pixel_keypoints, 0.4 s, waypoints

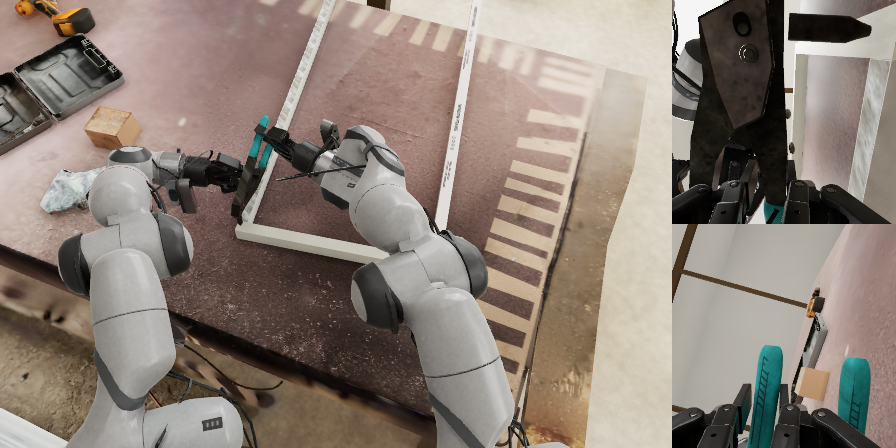R -181 -224 1372, -83 -49 27, 12 32 94, 27. L -203 -118 1385, 100 9 2, -6 53 84, 28. Camera 1220, 0 -53 -85

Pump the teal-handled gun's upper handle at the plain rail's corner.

R465395502424353500429369505 L372425506420435498419428515
